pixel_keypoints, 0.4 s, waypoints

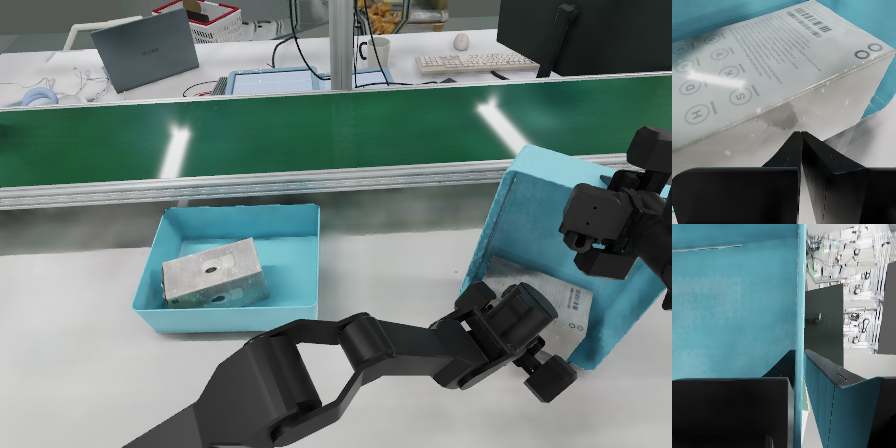R 355 -53 562, 10 -50 86, 12 -85 -51, 3. L 307 174 691, 67 4 74, 55 64 -53, 0. Camera 715, -3 -66 -75

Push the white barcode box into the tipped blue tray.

R836496469777448480783428486 L663694471697684473688668474
